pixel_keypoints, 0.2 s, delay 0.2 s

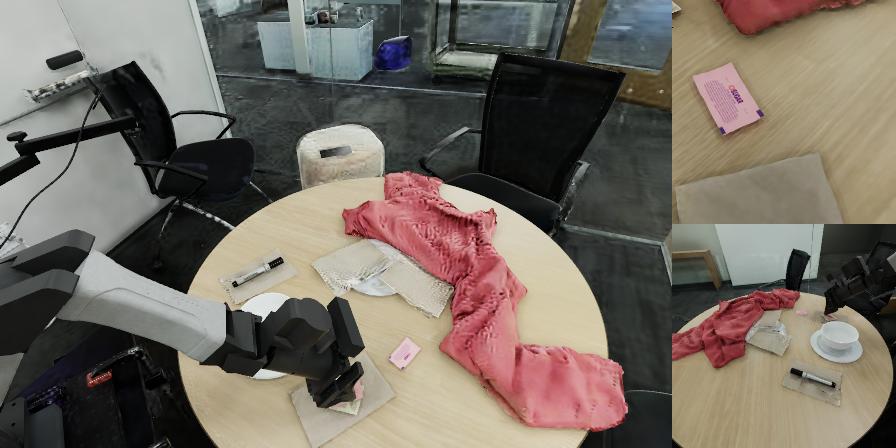R 17 285 684, 75 37 54, 25 59 -76, 46. Camera 689, -8 -77 -63

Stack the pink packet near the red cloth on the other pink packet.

R496671435517659487549708485
